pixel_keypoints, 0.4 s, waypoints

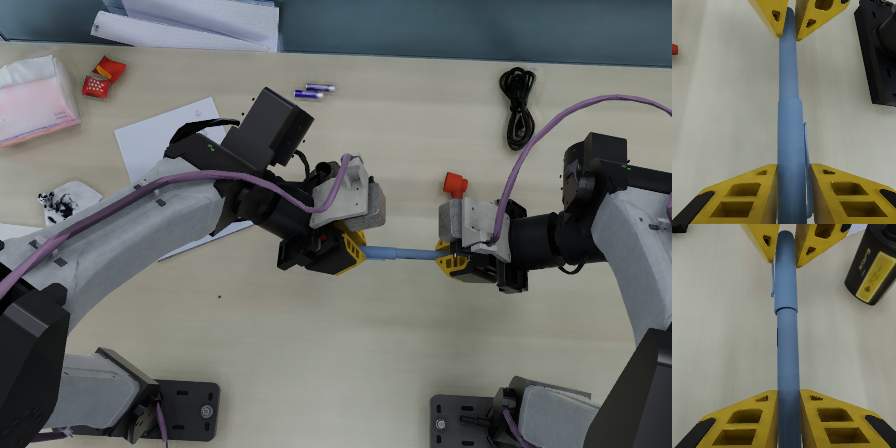R 130 36 706, -77 15 62, 5 -95 30, 10. L 23 30 706, 74 42 53, -5 82 -57, 16. Camera 796, 0 -29 -96

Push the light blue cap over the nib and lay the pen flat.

R707526500606559498605534494 L451468497533547496534525482
